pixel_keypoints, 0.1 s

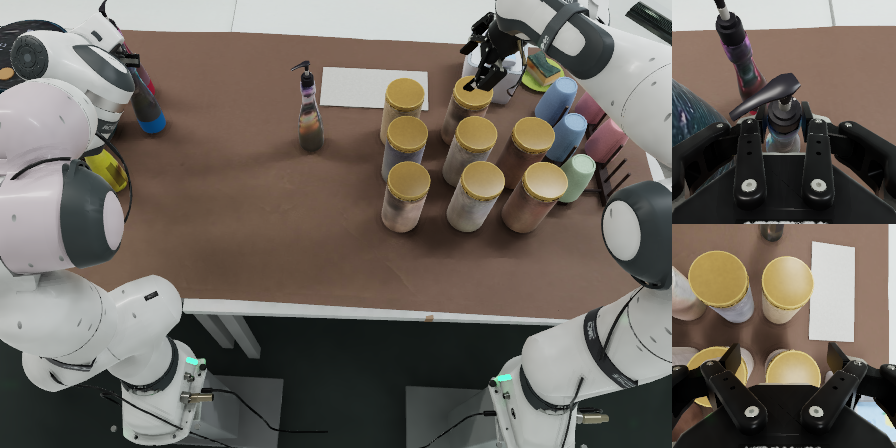R 272 -323 1071, -42 29 86, 1 -95 32, 88. L -470 -364 1124, 4 -30 95, 100 6 -2, 35. Camera 1077, 0 -44 -90

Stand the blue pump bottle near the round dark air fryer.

R667222500 L265252514295250511287250511
